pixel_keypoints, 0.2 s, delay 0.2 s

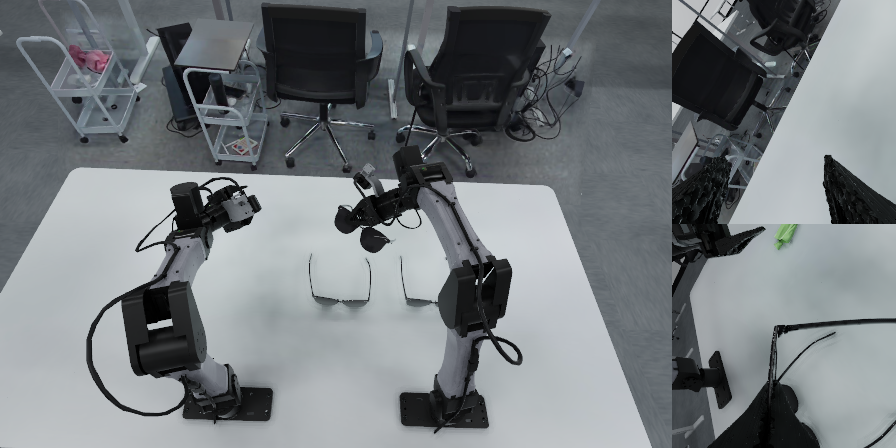R 33 -9 856, -82 33 47, 45 -15 88, 2. L -228 -65 929, 52 -43 74, 41 88 22, 59. Camera 936, 2 -54 -84

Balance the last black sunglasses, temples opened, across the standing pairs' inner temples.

R569498498530534516532529507 L378489480422482482406436478
